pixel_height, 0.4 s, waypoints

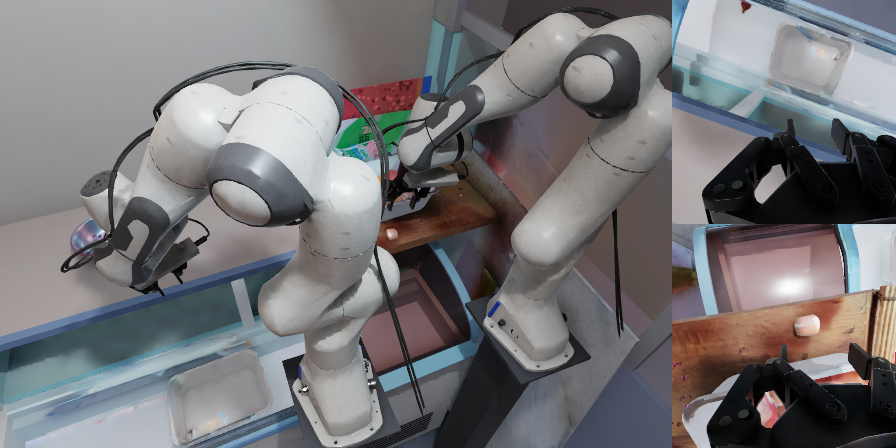R 187 829 914, -13 99 -4, -96 -14 -26, 67. L -394 809 615, 7 99 10, -75 12 -65, 44. Camera 1422, 0 70 71, 100 0 0

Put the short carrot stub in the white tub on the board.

R401207593500500500499 L121337523499531495501
